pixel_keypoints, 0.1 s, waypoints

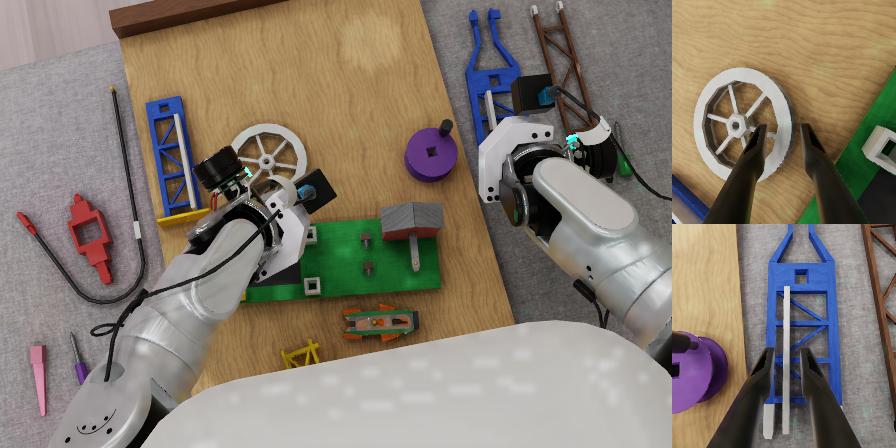R 180 -94 769, -8 -45 89, 99 -12 3, 17. L -58 -32 772, 24 -36 90, 54 82 19, 22. Camera 781, 0 -20 -98

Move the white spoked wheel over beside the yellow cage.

R704435500648372500685367500 L406517502456476501436433502
